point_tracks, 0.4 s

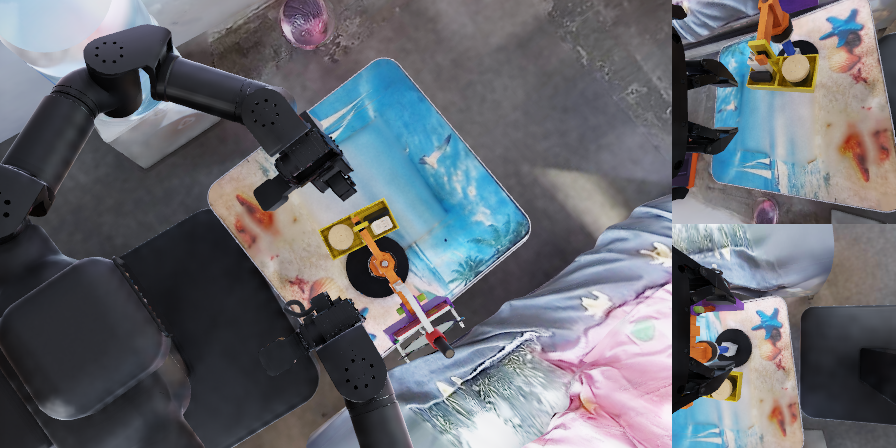R -5 183 1206, 2 11 99, -51 -85 10, 71. L 12 -97 1290, 31 12 94, -52 -81 27, 53. Camera 1497, 0 -12 -99
0: (331.9, 324.9, 1.087)
1: (345.9, 343.0, 1.202)
2: (321.1, 300.7, 1.211)
10: (322.6, 163.5, 1.176)
11: (332.6, 161.7, 1.300)
12: (351.8, 190.2, 1.280)

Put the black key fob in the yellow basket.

0: (332.0, 324.9, 1.087)
1: (346.1, 343.1, 1.202)
2: (321.2, 300.6, 1.211)
10: (310.7, 157.1, 1.166)
11: (319.9, 154.8, 1.290)
12: (341.2, 186.1, 1.269)
